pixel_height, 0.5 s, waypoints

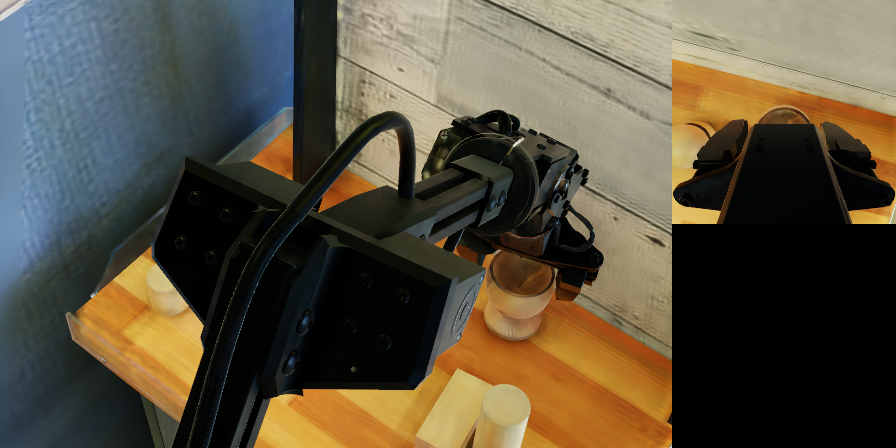R 130 606 456, 14 94 30, 91 0 -41, 56. Camera 671, 0 78 63, 100 0 0

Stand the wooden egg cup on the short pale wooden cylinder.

R520283042499500500500
